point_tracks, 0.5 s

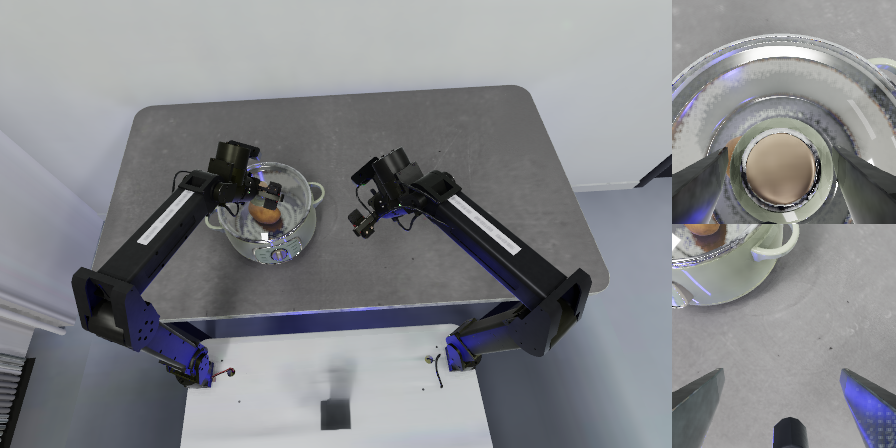R 71 -30 827, -36 10 93, 70 -63 33, 74. L -182 -82 897, 21 -8 97, 94 29 -18, 69. Camera 929, -2 -48 -88
0: (394.8, 202.7, 0.716)
1: (353.5, 223.8, 0.812)
2: (381.8, 198.1, 0.843)
10: (237.9, 189.6, 0.780)
11: (277.8, 195.3, 0.889)
12: (244.7, 185.3, 0.905)

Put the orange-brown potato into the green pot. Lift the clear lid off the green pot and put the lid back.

0: (394.7, 202.9, 0.716)
1: (353.2, 224.1, 0.812)
2: (381.8, 198.0, 0.843)
10: (227.6, 180.8, 0.728)
11: (271.4, 188.7, 0.837)
12: (236.1, 178.2, 0.853)
